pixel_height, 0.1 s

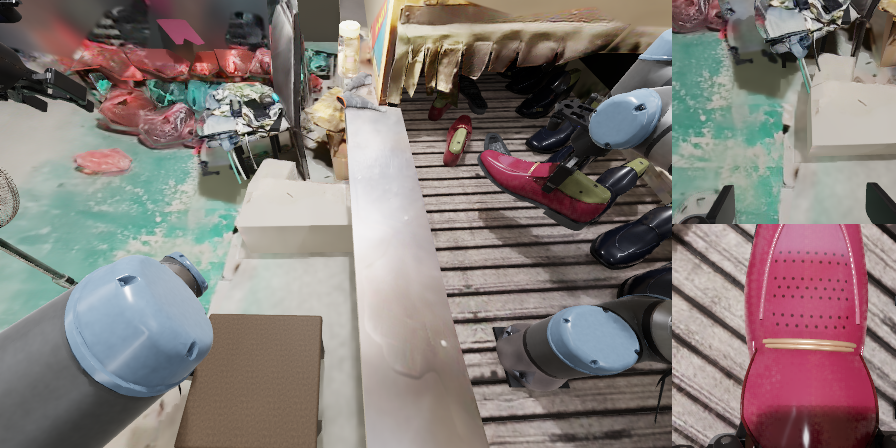R 538 504 464, 0 100 0, 76 0 65, 67. L -527 322 494, -2 88 48, 100 2 0, 88. Camera 1024, 0 83 56, 100 0 0

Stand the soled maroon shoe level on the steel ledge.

R508180525500523500460
